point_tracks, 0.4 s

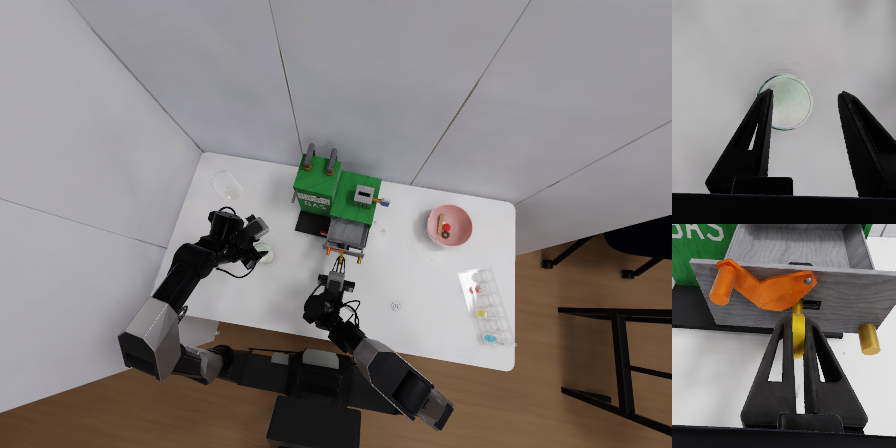R 14 112 829, 22 -83 51, 97 21 -6, 7. L -222 65 803, 34 -2 94, 64 74 -22, 45. Camera 952, 0 -27 -96
0: (331.8, 300.1, 0.768)
1: (336.4, 260.2, 0.830)
2: (345.1, 262.2, 0.828)
10: (231.2, 250.7, 0.691)
11: (266.5, 254.8, 0.796)
12: (253.4, 237.9, 0.811)

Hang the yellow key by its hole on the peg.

0: (335.7, 284.0, 0.783)
1: (341.2, 246.3, 0.844)
2: (347.6, 247.8, 0.843)
10: (231.3, 250.7, 0.691)
11: (266.4, 254.6, 0.797)
12: (253.6, 238.1, 0.811)
